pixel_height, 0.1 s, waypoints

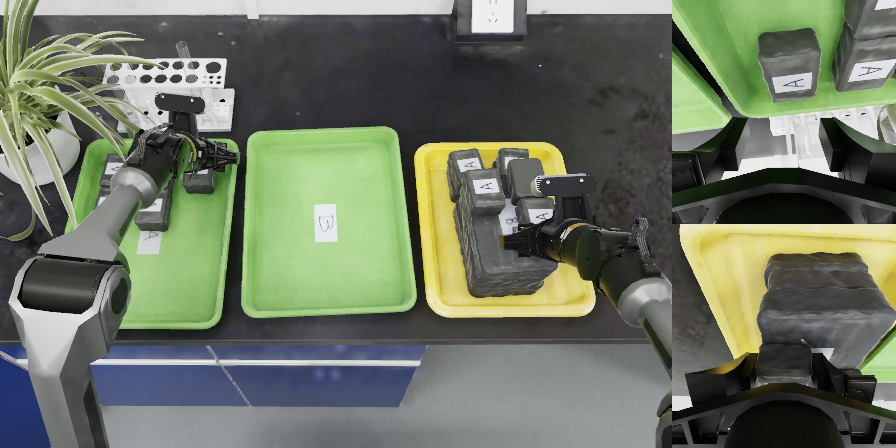R 307 771 402, -2 82 57, -100 1 -5, 53. L -243 807 580, -1 80 59, -99 -8 9, 62. Camera 896, -1 88 48, 100 1 0

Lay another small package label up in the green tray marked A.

R549219167499501501459 L209157103509521515502
